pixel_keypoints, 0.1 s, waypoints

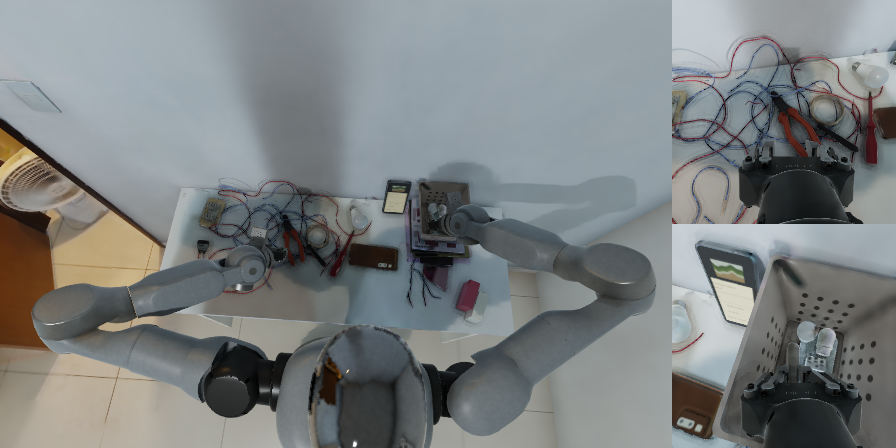R 328 -1 1265, -7 1 100, 98 -19 7, 18. L -186 75 1184, 12 -9 99, 97 22 -9, 47. Camera 1255, 0 -37 -93

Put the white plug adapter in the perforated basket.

R608499503588501502601497503 L431544500454538499432530500
